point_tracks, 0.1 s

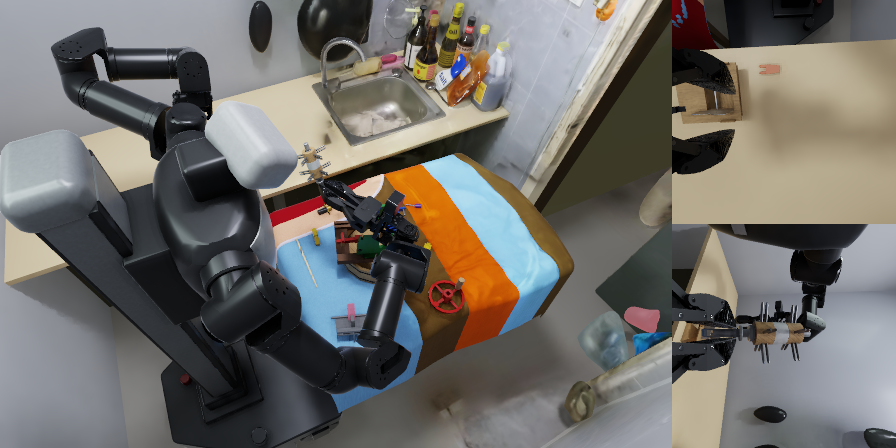R -33 -102 1112, -80 -56 22, 58 -64 50, 11. L -444 -231 1348, -24 44 86, -30 -88 37, 47. Camera 1146, 0 -57 -82
0: (360.1, 210.7, 1.086)
1: (320.2, 189.4, 1.104)
2: (327.1, 182.5, 1.120)
10: (197.5, 129.3, 1.244)
11: (197.3, 144.6, 1.360)
12: (201.0, 161.4, 1.336)

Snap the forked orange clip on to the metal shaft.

0: (360.2, 210.7, 1.086)
1: (321.4, 188.2, 1.107)
2: (325.9, 183.7, 1.117)
10: (178.1, 153.8, 1.271)
11: (188.7, 169.4, 1.391)
12: (192.2, 184.9, 1.360)
